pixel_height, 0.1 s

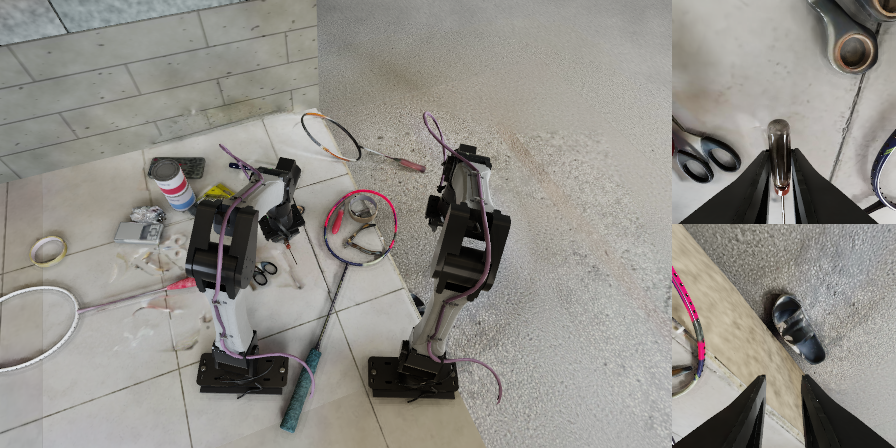R 278 872 510, 0 100 -1, 97 0 -26, 24. L -119 914 503, 0 100 1, 90 -1 44, 14. Camera 970, 1 86 51, 100 -2 0

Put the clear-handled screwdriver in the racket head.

R440229099500500500499 L291230098499510500486
